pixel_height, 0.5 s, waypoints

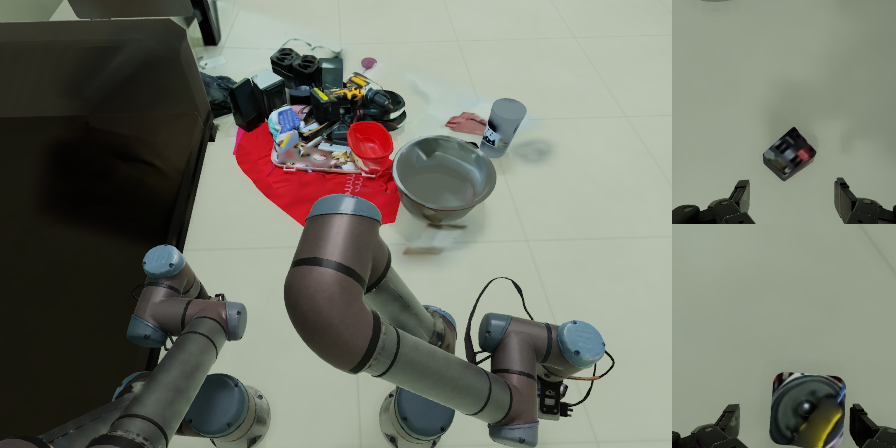R 415 991 206, 0 100 -1, 81 0 -59, 88. L -368 1007 383, 0 100 0, -99 0 -14, 71. Camera 1066, -1 83 56, 100 2 0

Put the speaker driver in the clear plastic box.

R516397067501505500500 L206316059500500500501
